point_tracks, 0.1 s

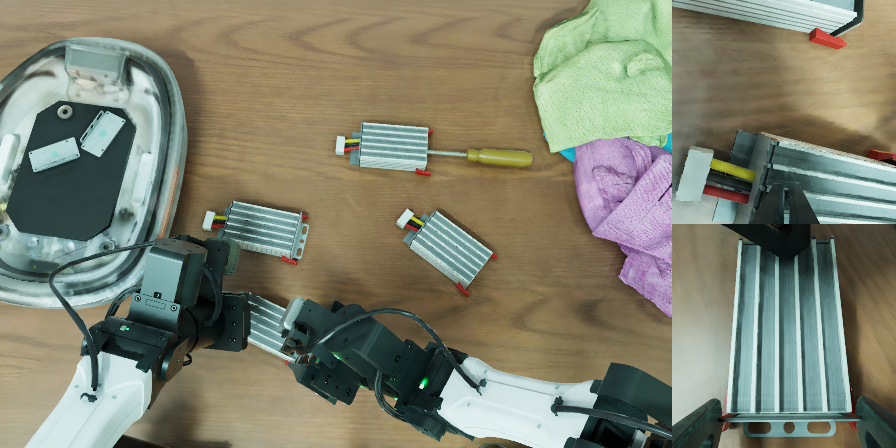R -36 156 871, -63 -5 78, 43 -85 29, 64. L -122 113 871, 38 -4 92, 93 1 -38, 3. Camera 906, 1 -33 -94
0: (369.3, 363.0, 0.777)
1: (293.7, 372.8, 0.859)
2: (322.4, 314.8, 0.883)
10: (188.7, 326.7, 0.760)
11: (250.1, 310.6, 0.867)
12: (234.6, 309.6, 0.876)

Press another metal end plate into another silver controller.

0: (365.7, 358.4, 0.782)
1: (290.2, 369.6, 0.861)
2: (315.7, 313.5, 0.885)
10: (190.1, 333.5, 0.765)
11: (251.2, 322.1, 0.872)
12: (235.8, 321.3, 0.881)
